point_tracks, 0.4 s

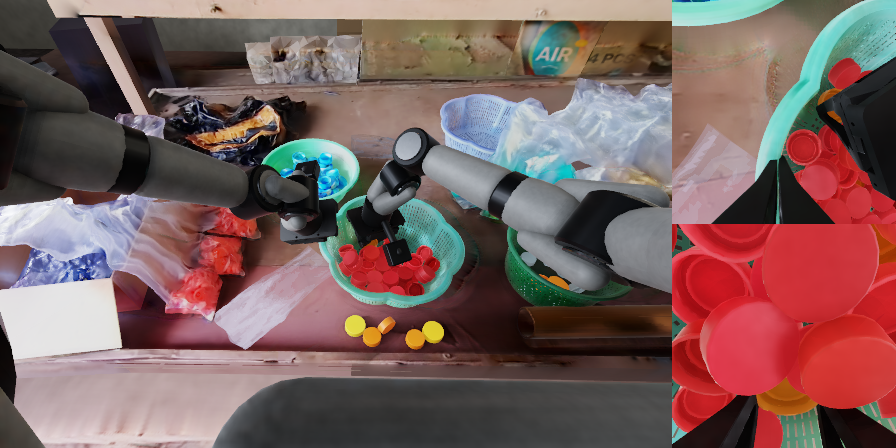R 72 36 725, -7 57 82, -92 28 -27, 36. L -20 15 650, 32 25 91, 95 -12 -30, 1. Base. Camera 565, 0 -69 -72
0: (378.7, 207.0, 0.627)
1: (380.2, 236.7, 0.733)
2: (357.5, 244.2, 0.717)
10: (299.7, 215.0, 0.540)
11: (330.6, 231.2, 0.646)
12: (320.7, 232.3, 0.653)
base: (0.000, 0.000, 0.000)

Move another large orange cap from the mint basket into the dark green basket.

0: (382.1, 187.1, 0.581)
1: (381.6, 222.8, 0.686)
2: (359.1, 229.4, 0.671)
10: (299.7, 215.0, 0.540)
11: (330.5, 231.2, 0.647)
12: (320.9, 232.3, 0.653)
